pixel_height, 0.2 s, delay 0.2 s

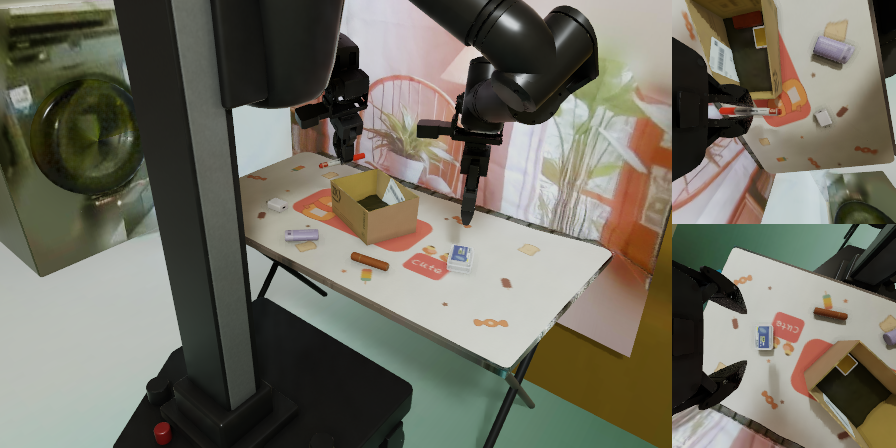R 293 545 985, 0 100 0, 30 0 95, 88. L 16 522 1266, -7 90 43, -42 -41 81, 15. Camera 672, 0 50 87, 100 0 0

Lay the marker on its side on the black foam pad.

R467217126500500500501 L356162147506498502485
